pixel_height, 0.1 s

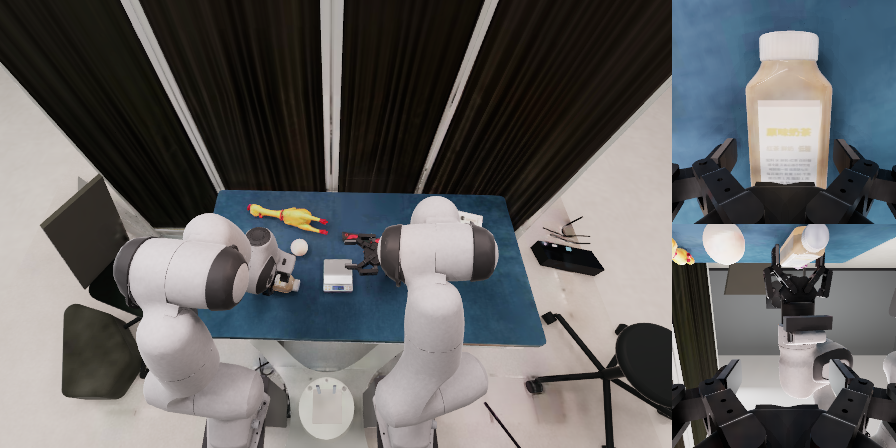R 54 1022 493, -100 0 0, 0 0 -100, 75. L -201 1176 463, 0 100 0, -21 0 -98, 85. Camera 1197, 1 86 51, 100 -2 0

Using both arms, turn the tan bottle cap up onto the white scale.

R348254175 L274280025501500500501
